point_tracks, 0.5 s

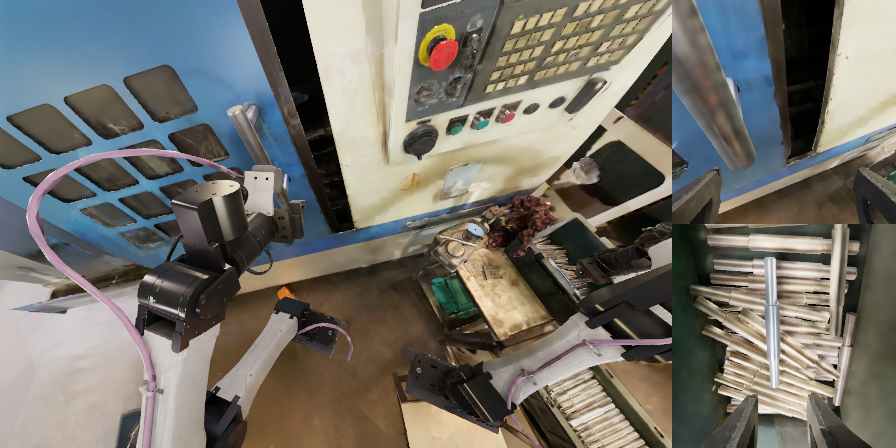R 728 140 637, 24 39 89, -92 37 9, 25. L -104 -40 447, 25 -49 84, 97 10 -23, 68. Camera 894, -17 -43 -89
0: (623.0, 262.1, 0.530)
1: (592.6, 269.0, 0.635)
2: (577.0, 274.4, 0.639)
10: (252.2, 235.6, 0.347)
11: (305.6, 206.1, 0.437)
12: (266.3, 202.7, 0.457)

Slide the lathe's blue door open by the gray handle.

0: (595.8, 279.3, 0.488)
1: (580.6, 279.9, 0.583)
2: (561.4, 286.3, 0.596)
10: (231.2, 233.5, 0.343)
11: (274.1, 183.1, 0.416)
12: (234.2, 188.1, 0.429)
